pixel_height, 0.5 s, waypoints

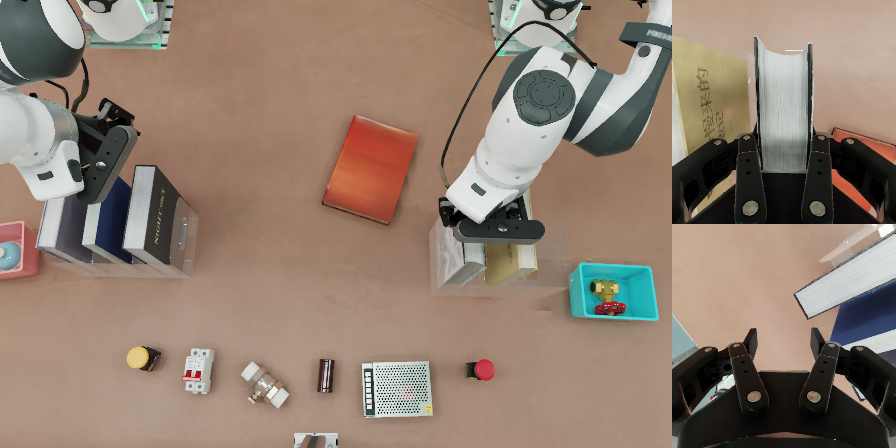R -363 761 388, 16 92 37, -53 40 -75, 59. L 235 833 261, -1 99 -15, -100 0 4, 41. Camera 1045, 0 95 31, 100 0 0

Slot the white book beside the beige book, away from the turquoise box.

R125147285500500500501 L469234200500501498460
